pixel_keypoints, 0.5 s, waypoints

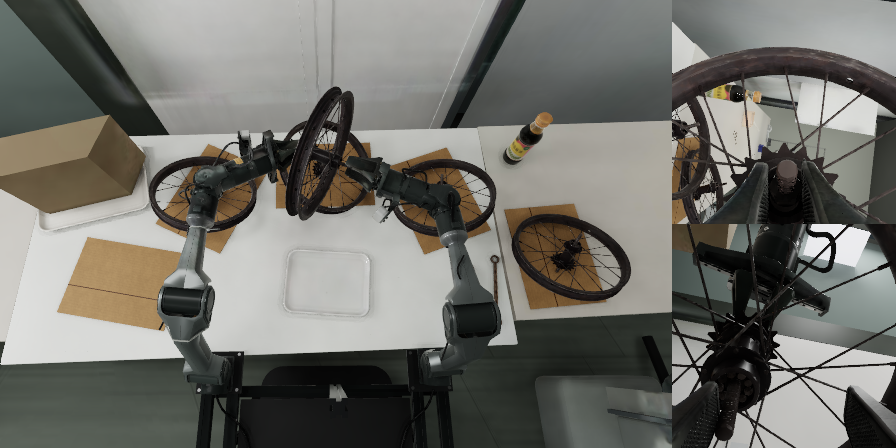R 36 -127 875, -93 -37 6, 0 -15 -99, 67. L -92 -181 924, 86 -41 30, 7 -50 -86, 17. Camera 1193, 1 -35 -94

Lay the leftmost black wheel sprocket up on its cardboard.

R574466502525438496531415508 L388416450435379466436386452
